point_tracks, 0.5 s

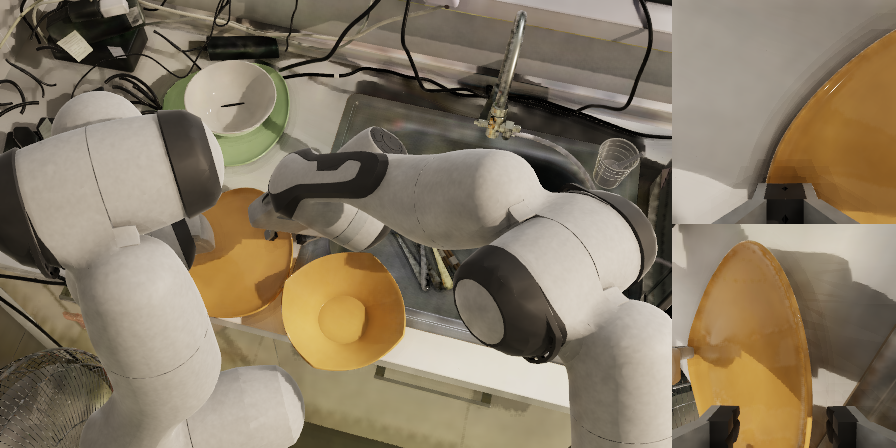R -82 21 1286, -57 48 67, 80 12 59, 49. L -303 65 1306, 0 45 89, 98 -17 9, 0. Camera 1415, 0 -46 -89
0: (327.0, 200.4, 1.205)
1: (270.1, 233.8, 1.265)
2: (304.3, 238.5, 1.306)
10: (144.4, 230.6, 1.199)
11: (165.8, 260.5, 1.307)
12: (154.2, 262.6, 1.305)

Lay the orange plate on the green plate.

0: (316.6, 202.8, 1.225)
1: (260.3, 234.6, 1.284)
2: (294.6, 239.4, 1.326)
10: (145.3, 232.0, 1.200)
11: (166.5, 262.0, 1.308)
12: (154.9, 264.1, 1.306)
